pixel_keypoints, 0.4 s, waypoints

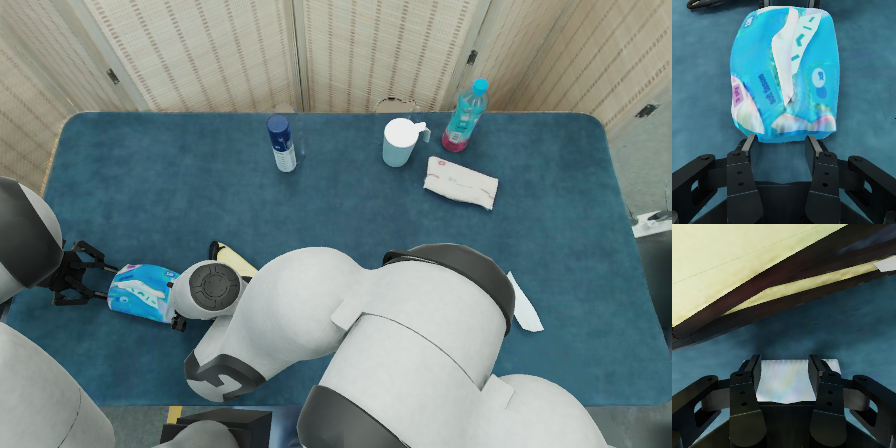R -320 158 862, -45 21 87, -24 91 -35, 42. L -494 127 873, 56 37 74, -15 92 -35, 43. Camera 886, 0 -36 -93

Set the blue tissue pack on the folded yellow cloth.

R346595424345578436332627431 L194554427255604432266560434
